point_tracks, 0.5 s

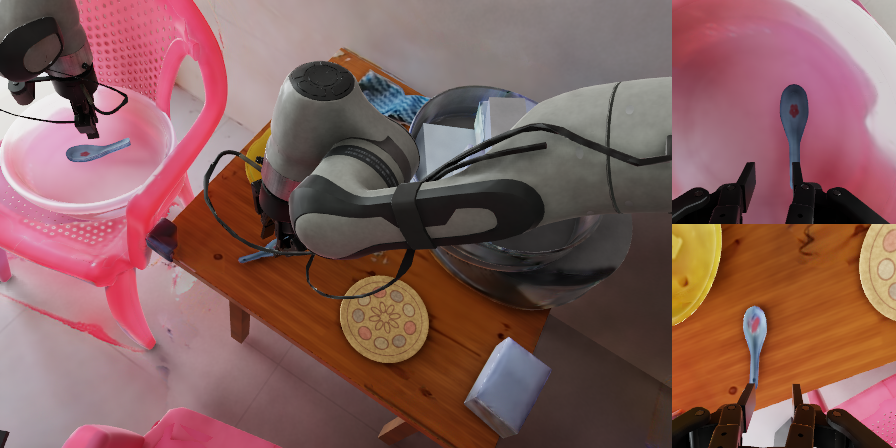R -99 28 833, -23 52 82, 56 76 -33, 35. L -495 -198 1046, -17 49 86, -25 -86 44, 35. Camera 864, 16 -49 -86
0: (285.6, 199.2, 0.734)
1: (265.8, 228.1, 0.842)
2: (283.6, 254.5, 0.824)
10: (76.1, 83.5, 0.943)
11: (91.2, 115.7, 1.058)
12: (92.3, 136.8, 1.034)

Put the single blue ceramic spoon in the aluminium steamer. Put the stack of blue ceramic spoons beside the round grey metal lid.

0: (256.2, 205.6, 0.768)
1: (241.2, 232.5, 0.876)
2: (257.6, 257.8, 0.857)
10: (91.8, 92.7, 0.999)
11: (104.2, 121.9, 1.115)
12: (106.6, 142.3, 1.091)
